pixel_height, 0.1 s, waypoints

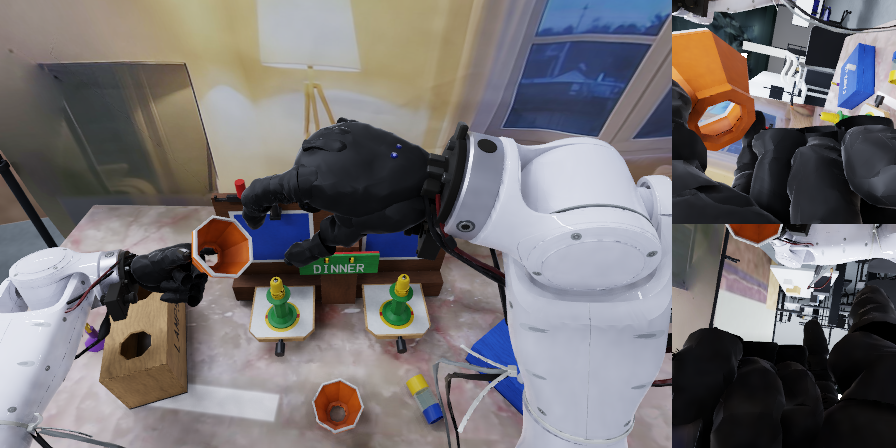R -52 231 220, -68 65 -34, 69 40 -60, 23, tips -14 -133 179, -12 -169 181, -18 -134 104, -4 -136 98, 14 -135 95. L -179 407 334, 68 -71 -20, 72 57 39, 44, tips 0 122 199, 5 181 186, 1 131 108, 14 131 99, 30 132 94. Camera 723, 0 70 71, 100 0 0

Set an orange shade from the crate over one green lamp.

R277236493501499500499t499501501i499499501 L222265335492505483456t500500500i499501500
